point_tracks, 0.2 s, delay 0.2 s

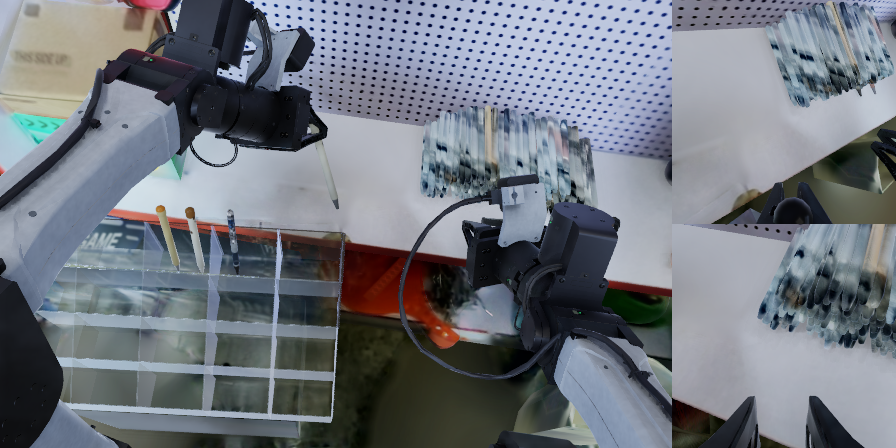R 191 4 694, -25 -44 86, 97 -15 21, 25. L -26 -115 632, 63 3 78, 77 14 -63, 8. Camera 701, 4 -46 -89
0: (528.7, 273.7, 0.590)
1: (462.1, 229.8, 0.689)
2: (492.8, 224.8, 0.699)
10: (239.2, 110.6, 0.538)
11: (323.6, 130.2, 0.623)
12: (306.9, 129.5, 0.640)

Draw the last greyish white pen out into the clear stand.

0: (559.4, 266.9, 0.589)
1: (499.1, 230.2, 0.699)
2: (531.6, 229.8, 0.704)
10: (209.0, 148.4, 0.503)
11: (288.3, 153.1, 0.602)
12: (274.9, 148.7, 0.611)
